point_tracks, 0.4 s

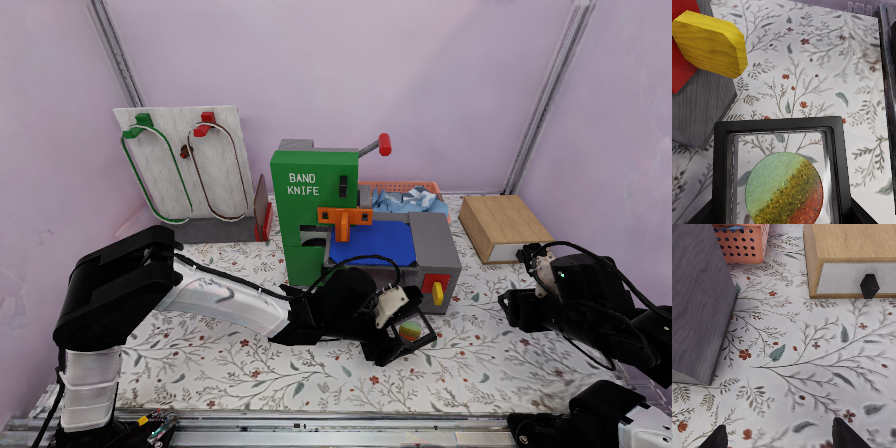R 355 146 625, -6 0 100, 100 -6 6, 61. L 131 214 628, 83 30 47, 24 57 -79, 70. Camera 647, -1 -77 -64
0: (566.0, 316.5, 0.506)
1: (498.1, 300.6, 0.623)
2: (537.8, 297.4, 0.628)
10: (353.6, 323.7, 0.572)
11: (412.7, 353.5, 0.592)
12: (394.2, 314.9, 0.663)

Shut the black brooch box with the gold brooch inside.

0: (565.9, 316.5, 0.506)
1: (498.1, 300.5, 0.623)
2: (537.6, 297.3, 0.628)
10: (373.3, 331.6, 0.580)
11: (414.7, 367.5, 0.622)
12: (398.6, 330.5, 0.684)
